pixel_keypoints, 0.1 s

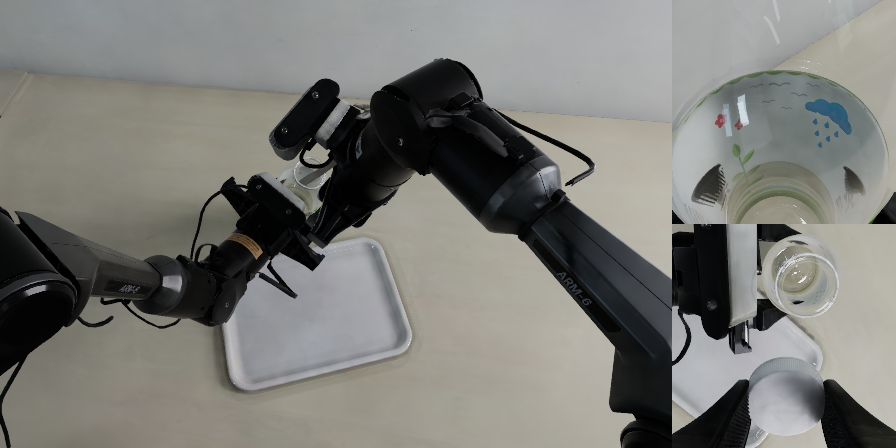R 12 -34 566, -23 20 95, 58 -76 30, 39. L -55 -38 732, 43 -54 73, 76 65 4, 60. Camera 702, 0 -55 -83

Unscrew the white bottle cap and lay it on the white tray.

R548446558516510554525491534 L408514503464463504442437510
